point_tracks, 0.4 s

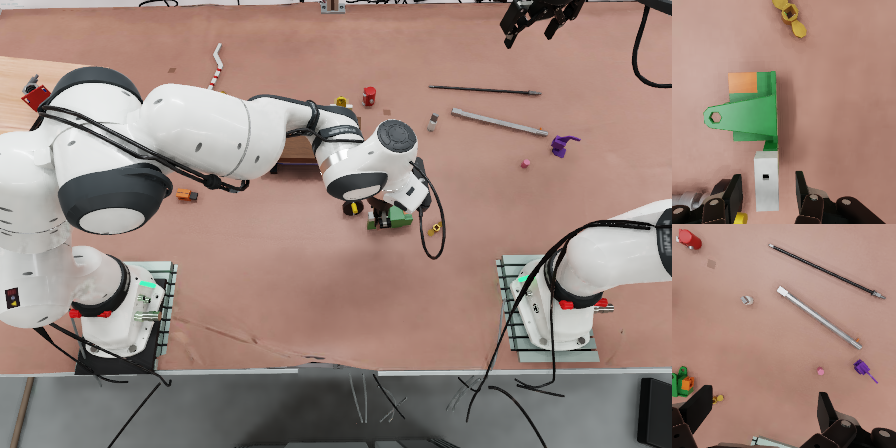R 397 -379 845, 1 38 92, 97 -24 9, 88. L 103 -23 1021, 0 37 93, 12 92 -37, 49. Camera 1027, 0 -37 -93
0: (555.4, -11.0, 0.734)
1: (502.9, 47.1, 0.840)
2: (550.8, 36.6, 0.850)
10: (381.8, 193.9, 0.910)
11: (379.2, 227.4, 1.008)
12: (374.9, 202.4, 1.034)

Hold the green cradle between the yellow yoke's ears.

0: (555.4, -11.0, 0.734)
1: (502.8, 47.2, 0.840)
2: (551.0, 36.7, 0.850)
10: (382.7, 195.8, 0.922)
11: (379.9, 228.8, 1.020)
12: (375.6, 204.0, 1.046)
